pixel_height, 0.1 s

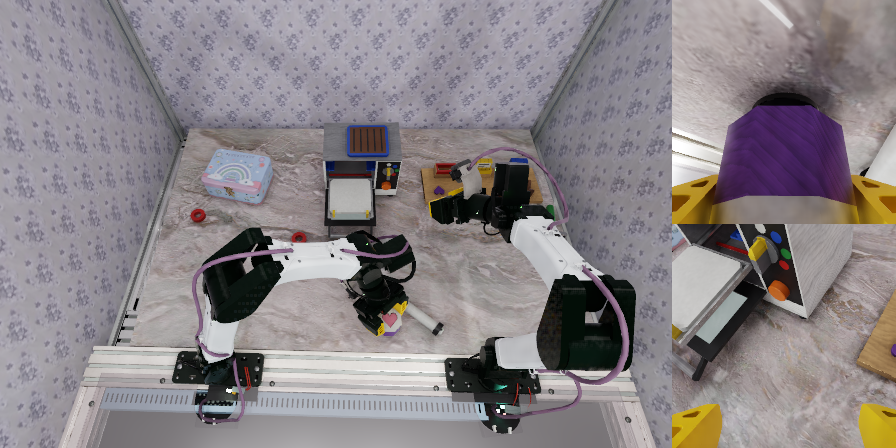R 238 746 525, -55 58 60, 81 22 54, 65. L 101 860 271, 34 87 -36, 72 0 69, 52. Camera 906, -2 85 53, 100 2 0

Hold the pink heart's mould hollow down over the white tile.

R440201176488489519504 L389320050501499499489
